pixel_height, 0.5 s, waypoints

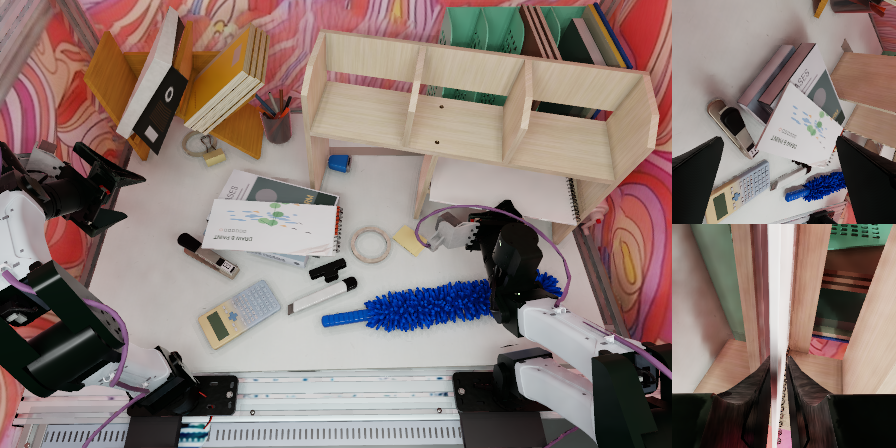R 335 699 448, 6 23 97, 1 -97 23, 11. L -405 642 439, 27 65 72, 59 -70 41, 93. Camera 849, -1 86 50, 100 1 0

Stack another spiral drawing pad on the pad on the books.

R505209153500501501489 L126196207500500500501
